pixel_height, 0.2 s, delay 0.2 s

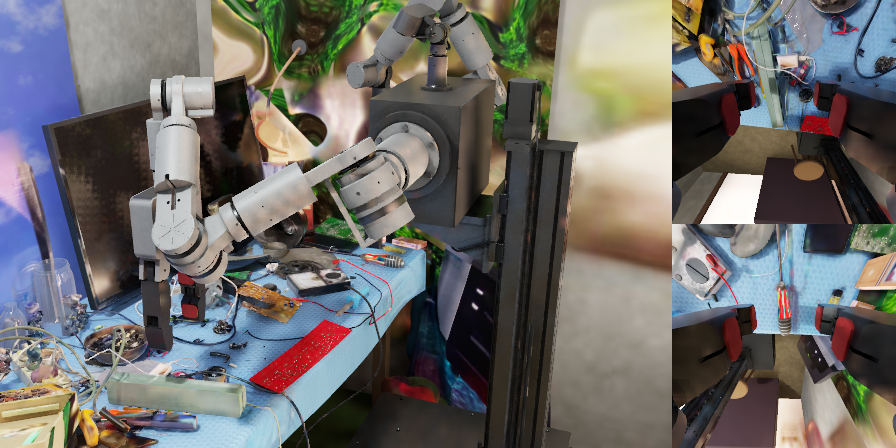R 124 777 2041, 2 100 -2, 37 1 93, 106. L -307 715 1377, 1 100 -2, 37 1 93, 106. Camera 866, 0 34 94, 100 0 0

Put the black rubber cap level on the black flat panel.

R381233096500500500499 L178327151
